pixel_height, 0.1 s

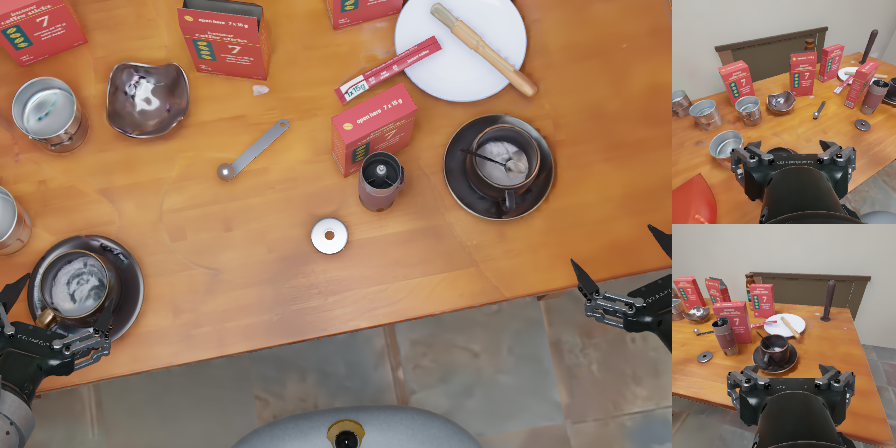R 315 1117 223, -35 53 77, 91 2 40, 98. L -297 1099 169, 19 63 76, 96 4 -27, 98. Camera 1273, 0 98 21, 100 0 0

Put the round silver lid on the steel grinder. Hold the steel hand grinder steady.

R588239147504494503495 L099282166493508503493
